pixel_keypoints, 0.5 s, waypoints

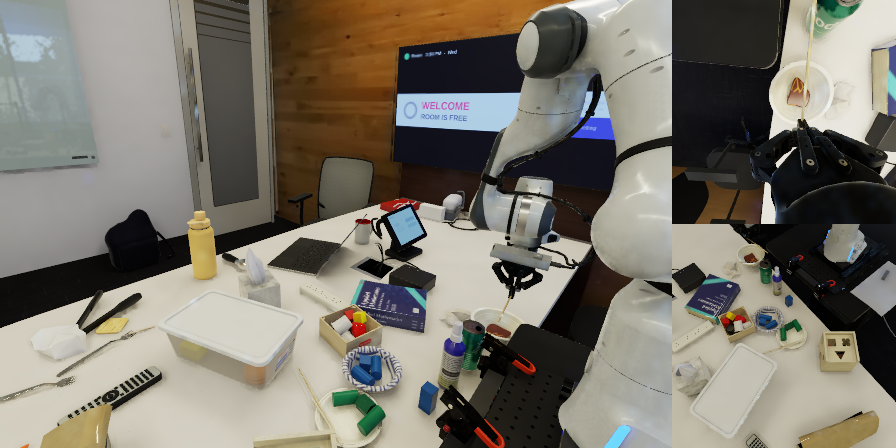R 510 203 951, 2 93 37, -79 -21 57, 4. Camera 642, 3 -94 -34

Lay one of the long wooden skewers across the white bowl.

R683567533678621535673618529
